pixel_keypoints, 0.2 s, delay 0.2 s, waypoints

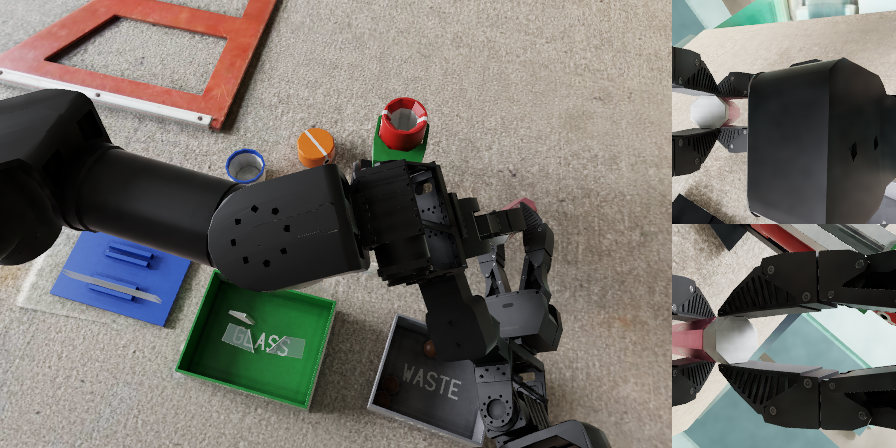R 230 -7 673, 13 -83 54, 77 -26 -59, 33. L 188 4 613, 60 -5 80, -76 26 59, 31. Camera 761, 0 -41 -91

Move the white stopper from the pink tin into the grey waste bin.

R680617499659498493689486506 L611521487639514483670501495
